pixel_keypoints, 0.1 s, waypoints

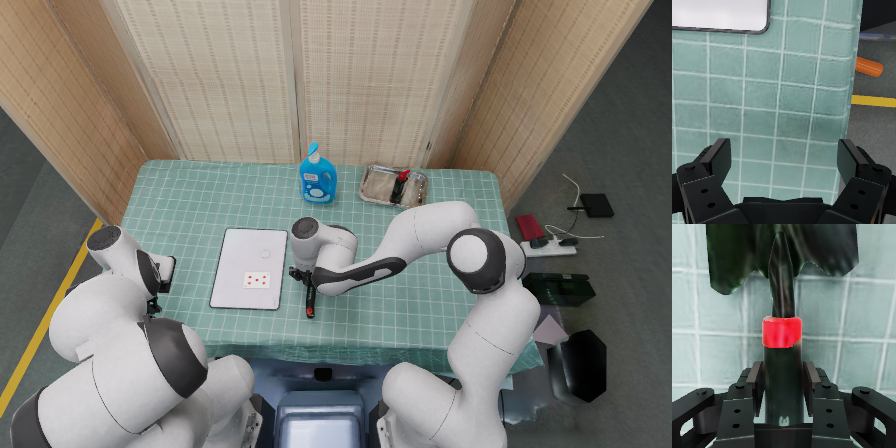R -80 186 1234, 0 54 84, 100 1 0, 27. L -495 202 1072, -2 53 85, 1 85 -53, 72. Camera 1189, 2 -53 -85

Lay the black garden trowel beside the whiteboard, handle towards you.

R471560512470584511476584511 L309580500322630500330584500
